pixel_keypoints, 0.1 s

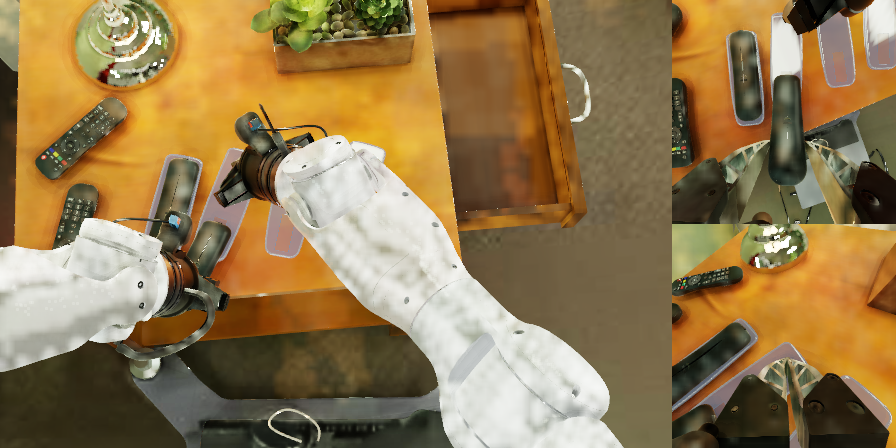R -124 -80 1151, -43 -17 89, 80 -54 28, 2. L -191 79 1056, 7 8 99, 95 30 -9, 42. Camera 1099, 0 -29 -96

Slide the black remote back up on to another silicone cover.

R444431502408420503419410502 L333558509365566510351560506
